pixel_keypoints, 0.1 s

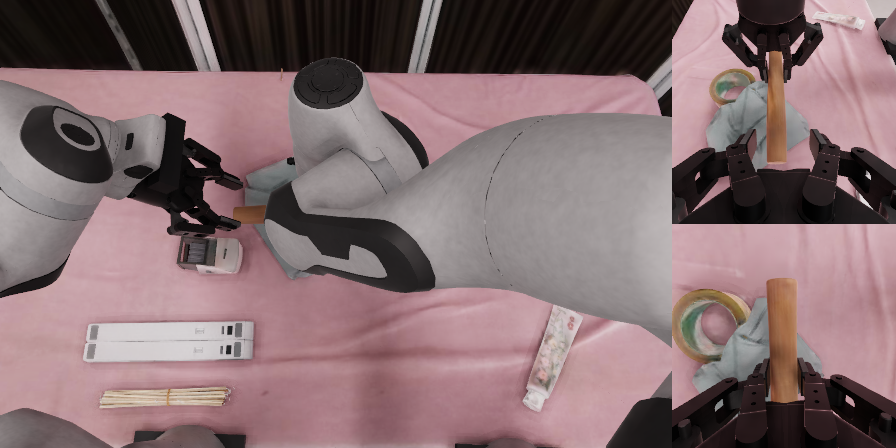R -9 -21 803, 0 36 93, 4 93 -36, 26. L -154 -30 740, 66 26 70, 1 93 -36, 54. Camera 871, 1 -36 -93

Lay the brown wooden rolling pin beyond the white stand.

R487441491489481486489499498 L319429500392507499395433501
